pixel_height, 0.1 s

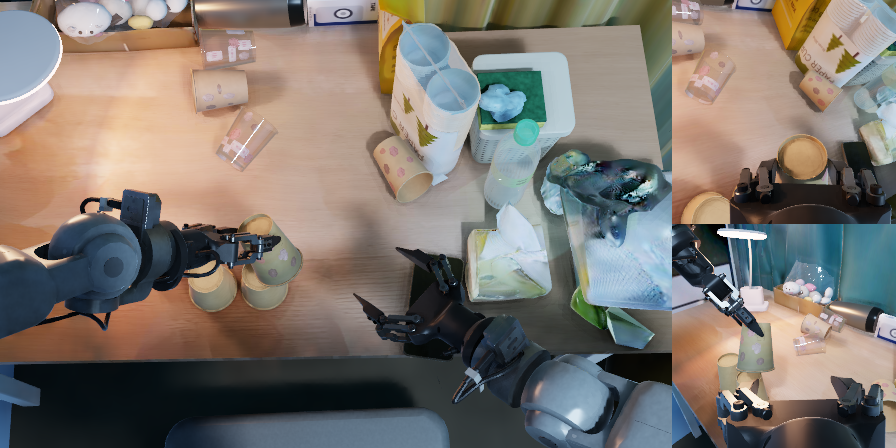R 56 1120 283, -65 48 59, 67 0 75, 84. L -104 1150 342, 55 76 34, 83 -46 -31, 57. Camera 1336, 0 95 30, 100 0 0

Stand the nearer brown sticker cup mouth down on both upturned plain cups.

R391272222497501497501 L254239183506503503494
